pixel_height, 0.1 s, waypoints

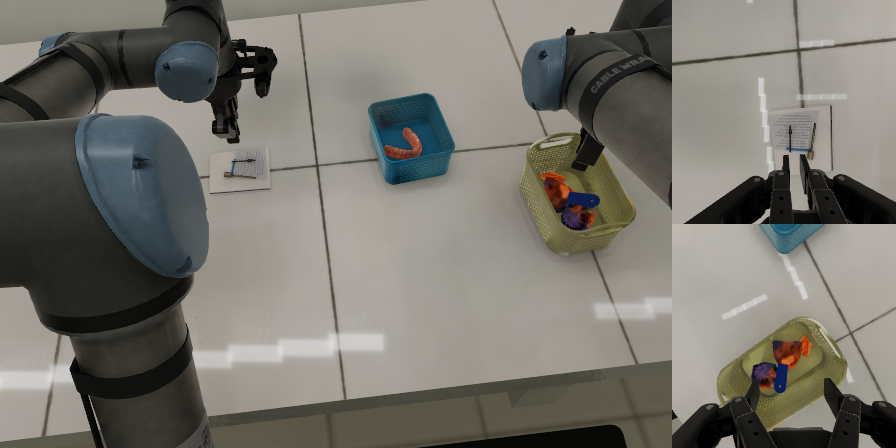R 357 706 572, 0 100 0, 40 0 92, 73. L -217 770 679, 0 100 0, 1 0 -100, 15. Camera 855, -3 85 53, 100 4 0

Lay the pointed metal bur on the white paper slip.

R583149149500500500501 L232130093500500499499
